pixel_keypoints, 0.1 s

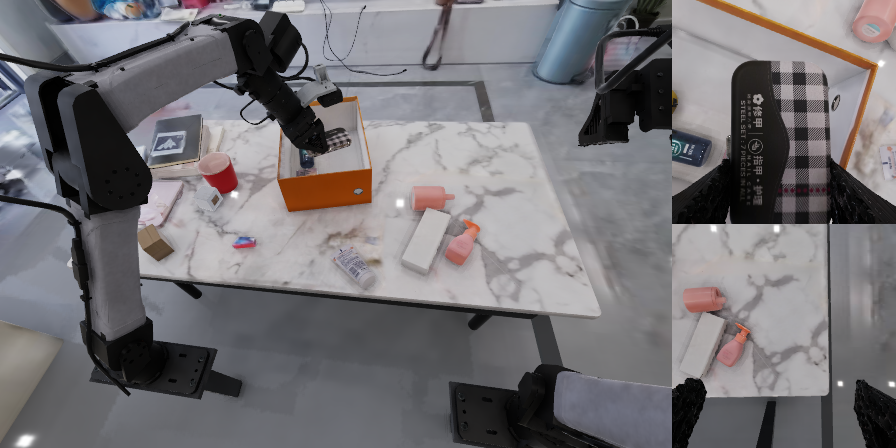R 345 -102 337, 15 14 98, 98 8 -17, 94. L -38 -176 614, 53 40 75, 38 68 -63, 57. Camera 552, -8 -57 -81

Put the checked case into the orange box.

R894268499 L452321558490391550488377511
